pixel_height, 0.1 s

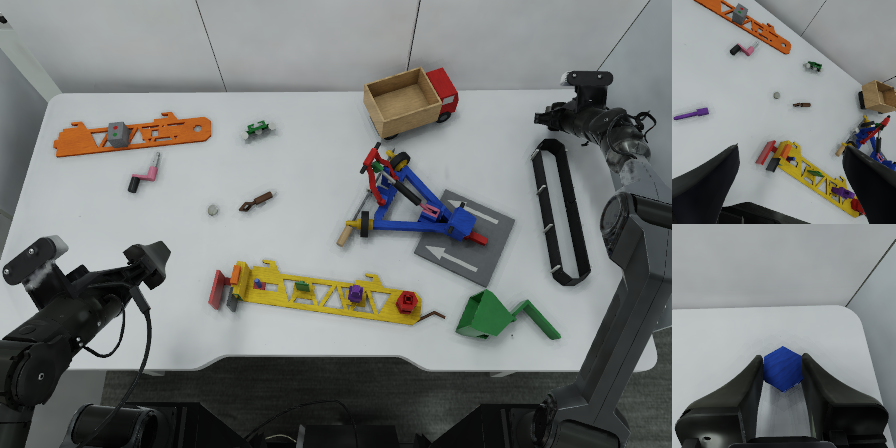R 442 814 602, 0 71 70, 100 0 -1, 31. L -273 589 198, 12 72 69, 83 -45 33, 90. Camera 847, -2 92 40, 100 2 0

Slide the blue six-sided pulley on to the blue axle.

R563105059500500500469 L135267259500500500501
